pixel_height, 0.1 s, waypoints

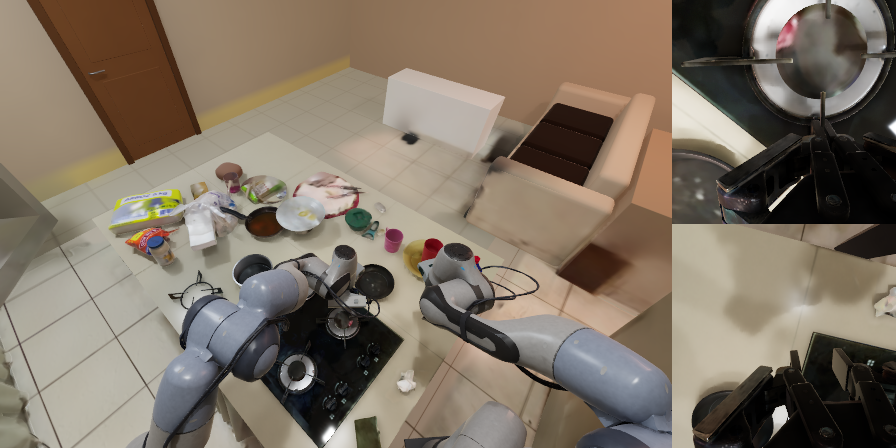R 313 932 454, 1 100 0, -45 0 -89, 35. L 31 1095 576, 0 100 0, -100 0 -4, 4. Camera 1139, 0 73 68, 100 0 0

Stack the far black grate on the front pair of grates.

R427313207500500501499 L343297090500500500496
